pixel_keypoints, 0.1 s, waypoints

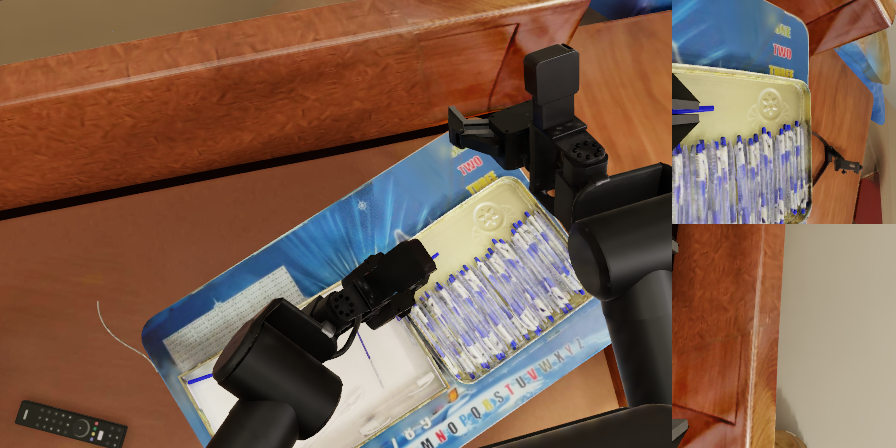R 193 -164 805, -29 -60 74, 94 -34 9, 107. L 115 61 878, 63 -25 73, 54 82 -19, 4. Camera 934, 0 -23 -97

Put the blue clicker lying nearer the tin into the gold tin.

L533611519586576517578559516
